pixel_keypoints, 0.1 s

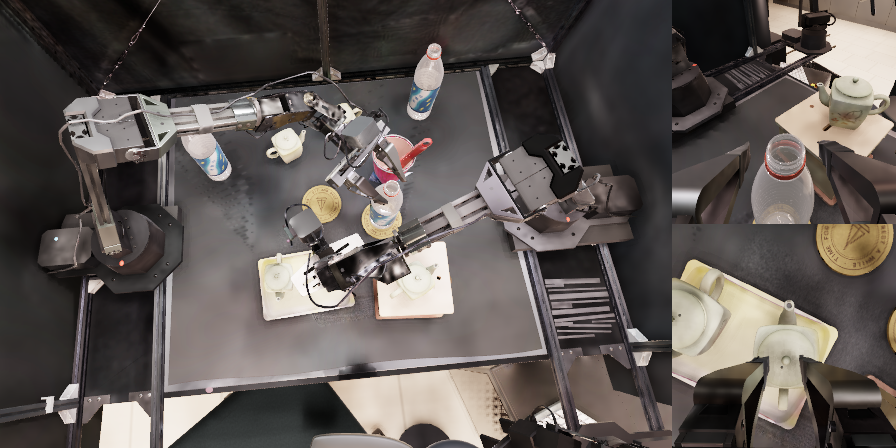R -26 83 850, -18 2 98, 82 -56 16, 23. L 108 -67 774, 72 67 17, -64 74 -22, 52. Camera 933, -1 -30 -95

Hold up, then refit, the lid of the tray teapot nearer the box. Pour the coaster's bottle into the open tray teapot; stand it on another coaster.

R497566503478569502497549503 L511381500543470499568425501
